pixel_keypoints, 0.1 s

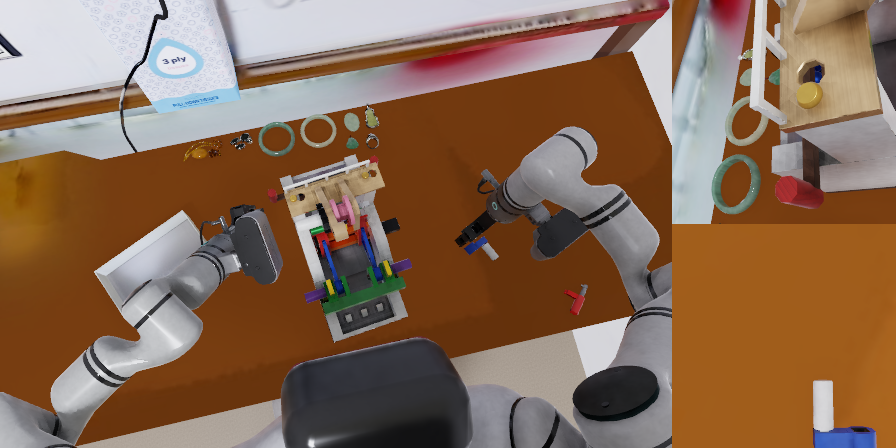R 252 13 958, -9 30 95, -79 56 -25, 52. L -133 -8 901, 23 -35 91, 29 91 28, 18. Camera 975, 0 -25 -97

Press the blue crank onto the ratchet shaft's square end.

R669496506657511505630542507 L395534500427506499420480501
